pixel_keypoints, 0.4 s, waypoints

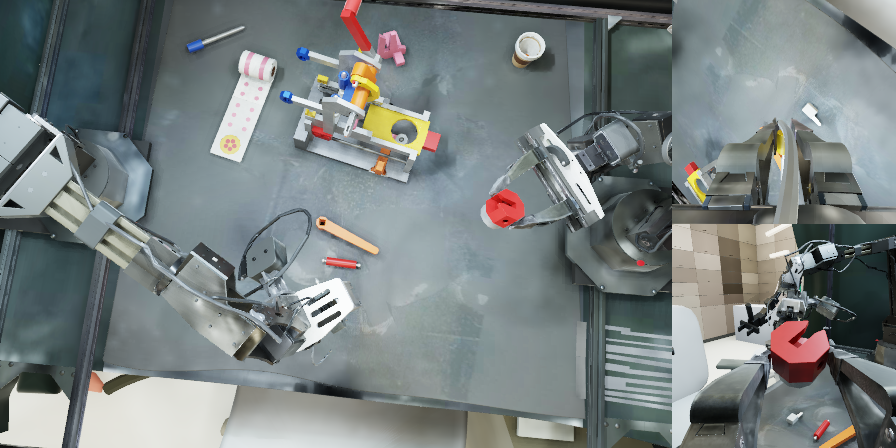R 224 -21 687, -83 42 -38, -50 -86 14, 42. L 2 135 748, 41 6 91, -79 52 33, 6. Camera 919, 1 -19 -98

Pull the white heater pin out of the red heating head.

R730429506675490511666471504 L447661623463657611473647620
